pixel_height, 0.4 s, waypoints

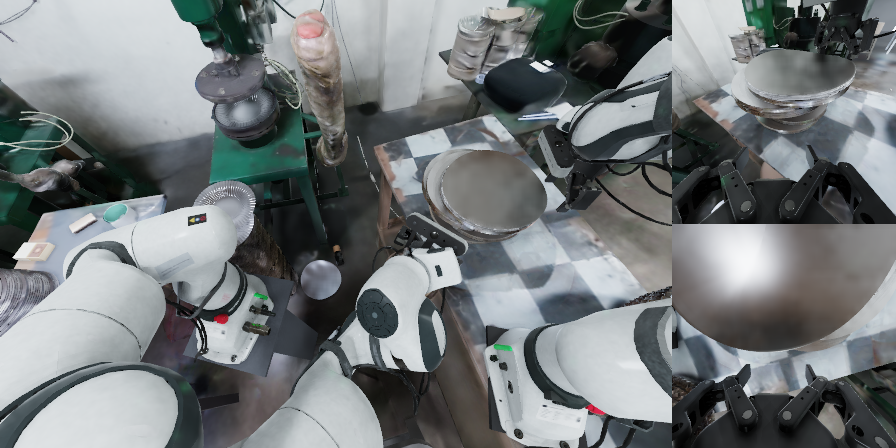R 482 595 383, 0 100 -5, 11 5 99, 90. L 183 622 290, 48 62 62, 77 3 -63, 90. Camera 708, -9 87 49, 99 10 0

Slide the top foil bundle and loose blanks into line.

R551209117505530502500 L443239098495495500500
